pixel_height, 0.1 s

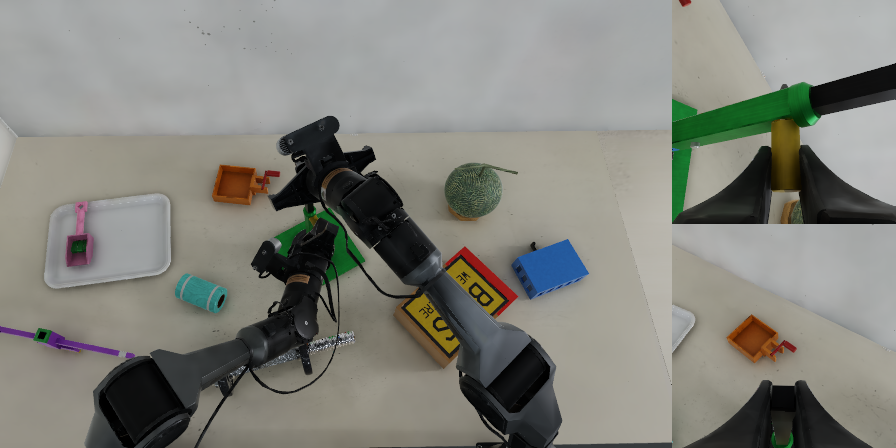R -45 686 426, -39 65 66, 86 -1 51, 12. L -28 857 399, 18 36 92, 43 -87 26, 14. Camera 1046, 0 90 43, 100 0 0

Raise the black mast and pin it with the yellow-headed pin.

R306166360500500500528 L320229189500500500525
